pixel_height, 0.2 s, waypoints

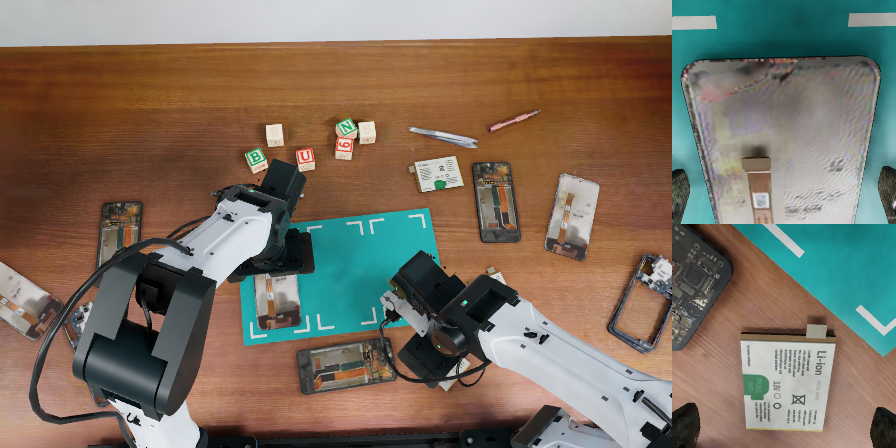R 163 847 123, 0 100 0, 69 0 72, 82. L -91 890 256, 0 100 0, 99 0 13, 89. Camera 907, 1 94 35, 100 -1 0

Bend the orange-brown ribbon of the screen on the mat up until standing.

R436346060500500500499 L275259034505500498501
